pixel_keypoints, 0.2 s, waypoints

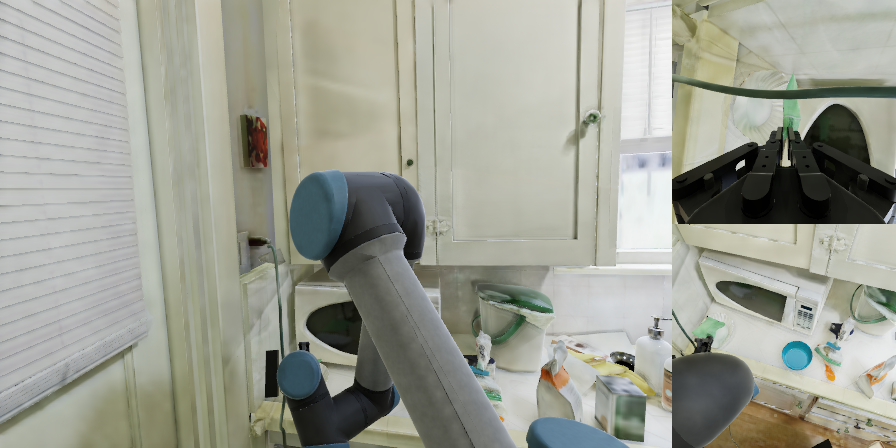R -76 370 827, -4 39 92, -6 -92 38, 5. Camera 554, -3 -100 -9

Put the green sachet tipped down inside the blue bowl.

R468717500470720502470709498
